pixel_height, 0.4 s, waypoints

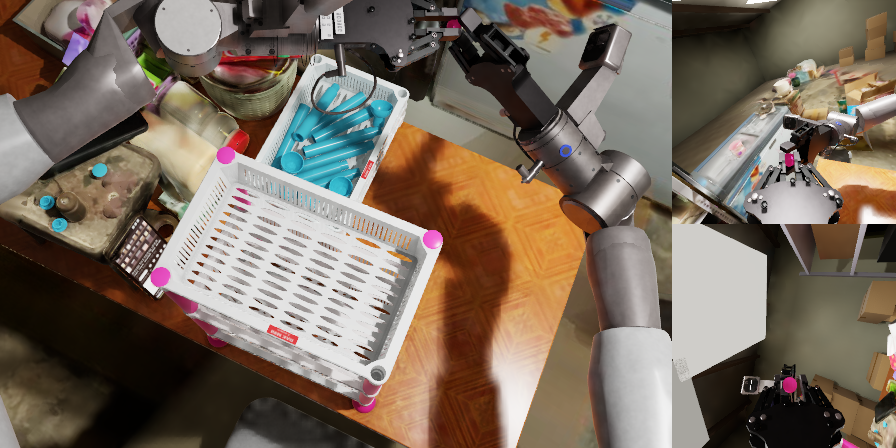R 131 562 421, -69 -49 53, -32 87 37, 29. L 116 550 415, 99 13 10, 6 33 -94, 12. Camera 1018, 0 94 34, 100 0 0

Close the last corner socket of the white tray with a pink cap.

R461025457500500500471 L449024468500500500515
